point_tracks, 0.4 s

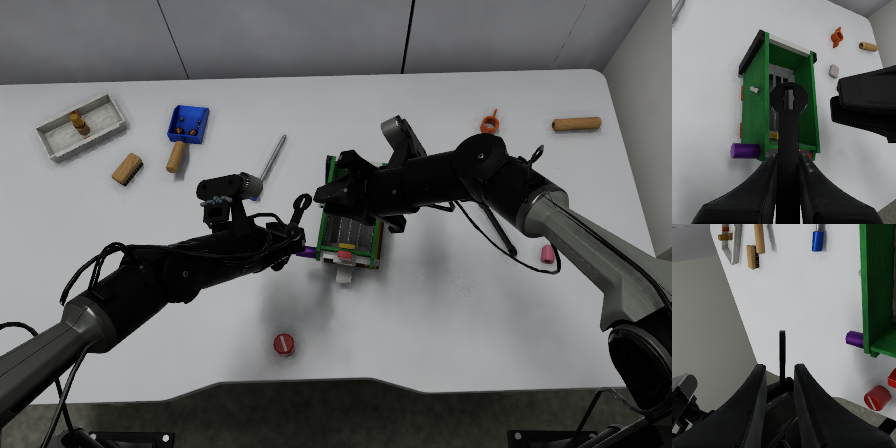R -9 -33 723, -81 7 58, 51 57 64, 18. L -60 17 727, 57 -16 81, 80 -9 -59, 14. Camera 853, -1 -40 -92
0: (409.4, 189.3, 0.653)
1: (321.7, 190.5, 0.710)
2: (336.6, 207.7, 0.735)
10: (225.2, 255.0, 0.631)
11: (300.8, 235.9, 0.717)
12: (281.8, 237.7, 0.737)

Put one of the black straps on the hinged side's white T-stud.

0: (437.2, 190.9, 0.669)
1: (359.4, 188.9, 0.748)
2: (375.9, 204.0, 0.769)
10: (227.7, 246.7, 0.649)
11: (297.3, 233.9, 0.741)
12: (286.9, 238.2, 0.752)
